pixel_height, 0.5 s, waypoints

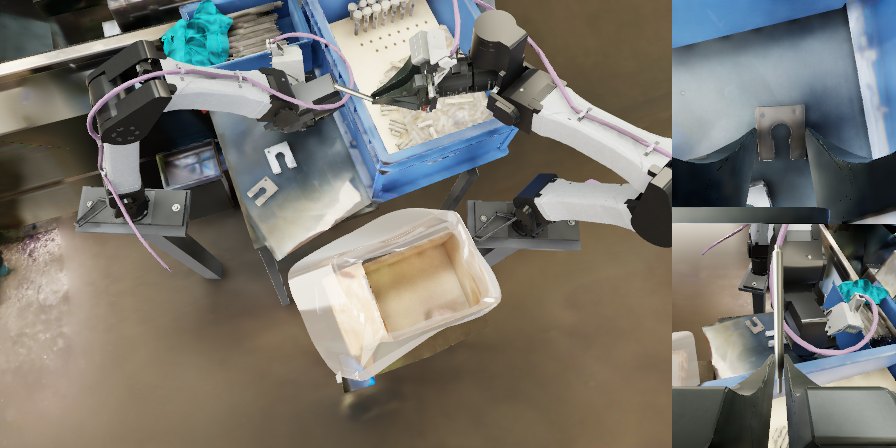R 66 772 426, -99 13 -9, -10 -12 99, 8. L -97 1006 512, -7 78 62, 99 0 11, 48. Camera 1024, 0 97 26, 100 0 0

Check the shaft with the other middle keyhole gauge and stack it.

R378097252500500500492 L291103066505497483456
